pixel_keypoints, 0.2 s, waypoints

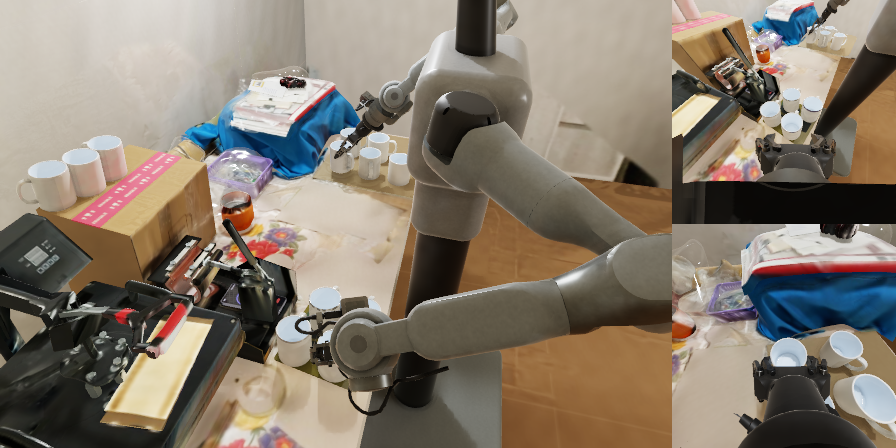R 17 -251 1640, -54 46 71, 46 -54 70, 77. L 13 242 898, -11 25 96, 98 -11 15, 88. Camera 918, 1 -78 -62

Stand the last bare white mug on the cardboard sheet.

R524365520501400529509390511 L517688499536681500478695498
